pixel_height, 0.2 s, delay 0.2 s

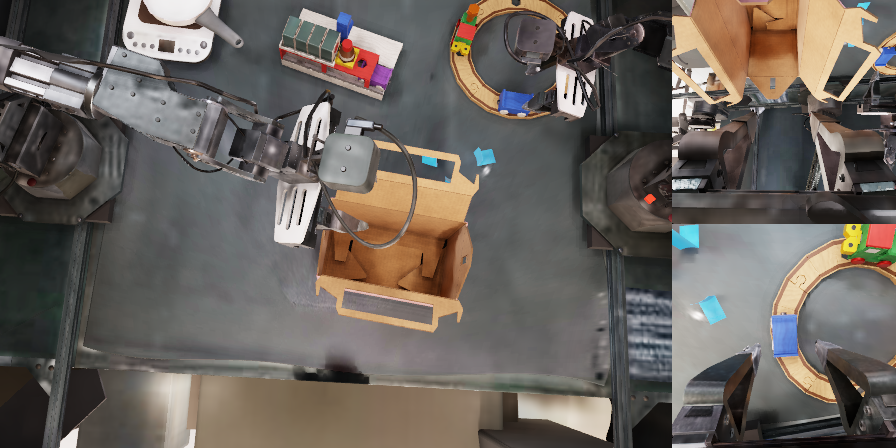R 314 848 390, -35 93 8, 20 -1 98, 50. L 39 649 159, 71 69 -14, 20 0 98, 49. Camera 928, 1 98 20, 100 -1 0

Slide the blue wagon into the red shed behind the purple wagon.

R536095066498499499501 L365200279500500500501
